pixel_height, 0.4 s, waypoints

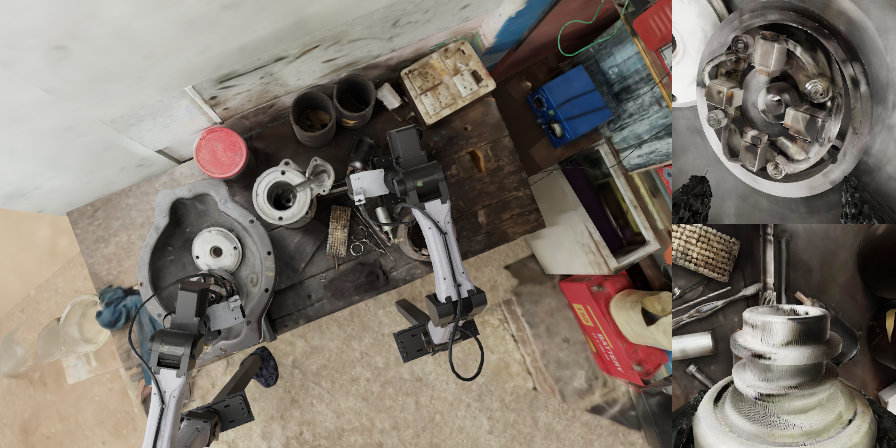R 89 1174 156, -33 94 11, -23 -19 95, 59. L -301 1207 -130, -7 98 18, 27 19 -94, 59. Camera 1404, 0 100 5, 100 0 0

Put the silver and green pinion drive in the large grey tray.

R375183273511503509459 L195319213498464490501
